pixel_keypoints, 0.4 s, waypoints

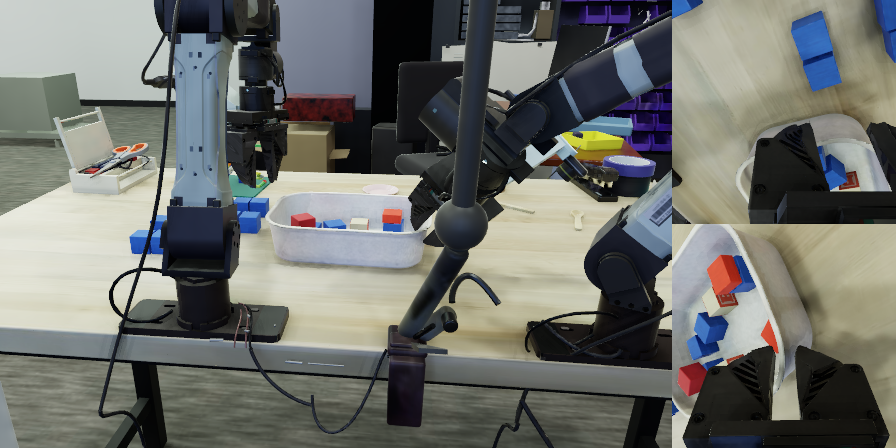R 132 13 786, -25 44 86, 61 76 -21, 17. L -136 -84 919, -2 96 29, 48 -24 84, 46. Camera 349, 0 -93 -36

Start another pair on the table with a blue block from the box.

R623454500581501499594525500 L441301476457405473424409504
